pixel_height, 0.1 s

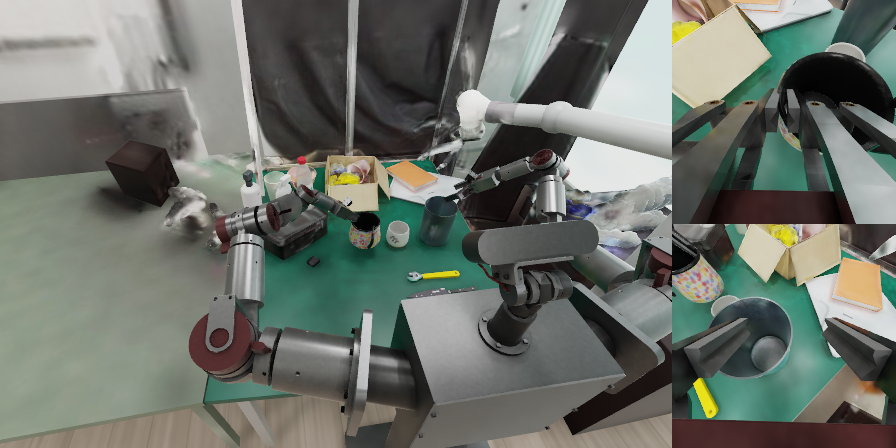R 445 797 1007, -57 71 42, 59 0 81, 81. L 71 862 945, 49 73 48, 67 3 -74, 8. Camera 1004, -1 69 72, 100 1 0

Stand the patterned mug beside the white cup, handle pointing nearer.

R449194206500500500501 L356219131500500500492
